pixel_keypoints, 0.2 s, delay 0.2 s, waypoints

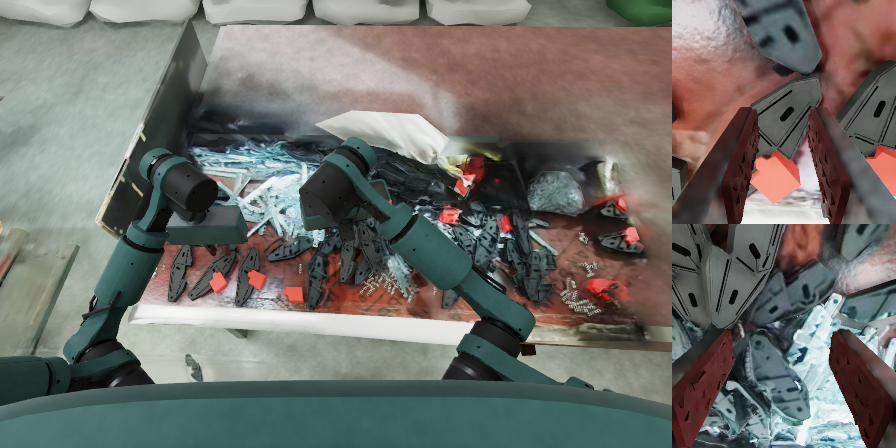R 4 3 680, -9 33 94, -96 21 -16, 43. L -253 57 697, -1 50 87, 100 -1 2, 22. Base. Head 0 60. Camera 684, 0 -50 -87

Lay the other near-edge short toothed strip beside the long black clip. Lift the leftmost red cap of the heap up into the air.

R558451538552463539531481539 L424475529445519524424518525 B500500500 E500499
